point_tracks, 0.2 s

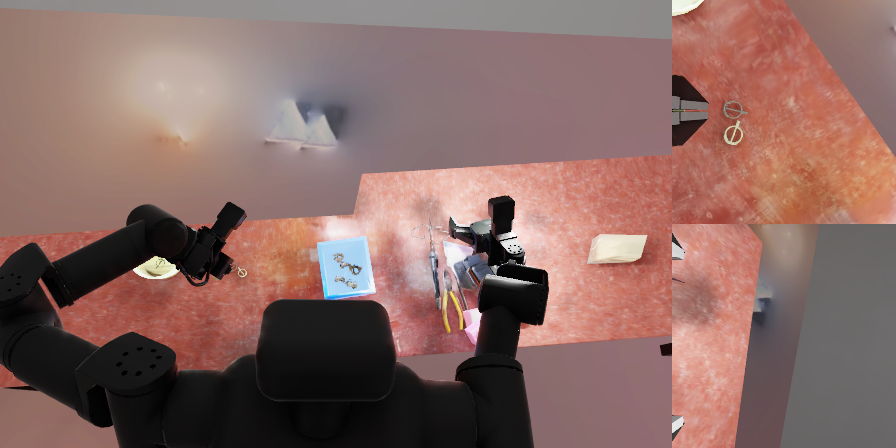R 324 -29 1213, -18 -55 81, 97 -22 7, 107. L -272 104 1223, 4 24 97, 85 50 -17, 2. Camera 1259, 1 -35 -94
0: (493.6, 240.9, 1.115)
1: (446.3, 217.4, 1.208)
2: (496.9, 206.0, 1.218)
10: (208.5, 258.2, 1.107)
11: (226.6, 269.5, 1.222)
12: (219.2, 264.8, 1.225)

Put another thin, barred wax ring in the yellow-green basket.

10: (200.1, 269.1, 1.098)
11: (219.7, 277.3, 1.214)
12: (212.4, 273.8, 1.217)
